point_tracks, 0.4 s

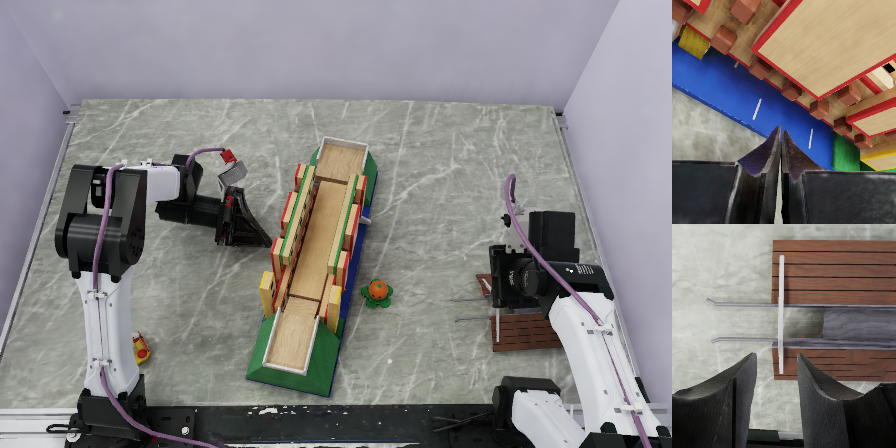R 287 120 957, -7 3 100, 100 -4 7, 29. L -131 29 1051, 98 17 10, 3 37 -93, 0. Camera 974, 3 -52 -85
0: (532.1, 301.0, 0.837)
1: (488.7, 294.4, 0.955)
2: (516.8, 292.9, 0.959)
10: (202.5, 228.4, 1.039)
11: (265.9, 241.4, 1.042)
12: (266.8, 237.3, 1.060)

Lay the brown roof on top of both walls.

0: (531.9, 299.6, 0.838)
1: (488.7, 293.3, 0.956)
2: (517.2, 291.8, 0.959)
10: (202.6, 228.2, 1.039)
11: (266.0, 241.3, 1.042)
12: (266.9, 237.2, 1.060)
